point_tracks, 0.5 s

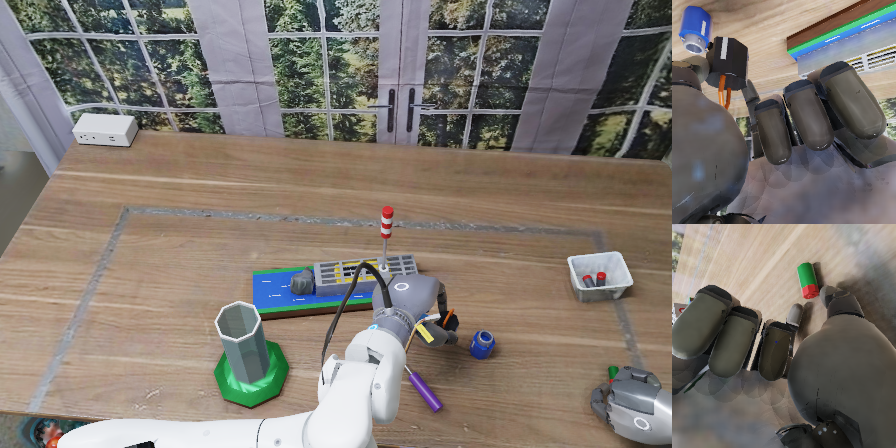R 477 280 894, 20 -23 95, 97 18 -16, 24, tips -56 -145 231, -54 -178 230, -27 -144 133, -6 -146 124, 10 -148 125. L 175 160 849, 42 53 74, -17 -75 64, 34, tips -64 142 223, -63 187 224, -29 150 123, -9 152 120, 9 156 115. Camera 878, 0 -65 -76
0: (642.3, 432.4, 0.779)
1: (603.7, 386.5, 0.897)
2: (630.9, 392.4, 0.890)
3: (-0.056, -0.145, 0.231)
4: (-0.054, -0.178, 0.230)
5: (-0.027, -0.144, 0.133)
6: (-0.006, -0.146, 0.124)
7: (0.010, -0.148, 0.125)
10: (422.3, 290.8, 0.761)
11: (439.4, 309.1, 0.866)
12: (449.6, 338.3, 0.832)
13: (-0.064, 0.142, 0.223)
14: (-0.063, 0.187, 0.224)
15: (-0.029, 0.150, 0.123)
16: (-0.009, 0.152, 0.120)
17: (0.009, 0.156, 0.115)

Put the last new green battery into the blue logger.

0: (641.4, 429.3, 0.783)
1: (602.8, 383.7, 0.901)
2: (631.0, 390.2, 0.893)
3: (-0.056, -0.146, 0.230)
4: (-0.054, -0.177, 0.230)
10: (422.2, 291.0, 0.761)
11: (442.5, 318.1, 0.856)
12: (446.3, 329.0, 0.843)
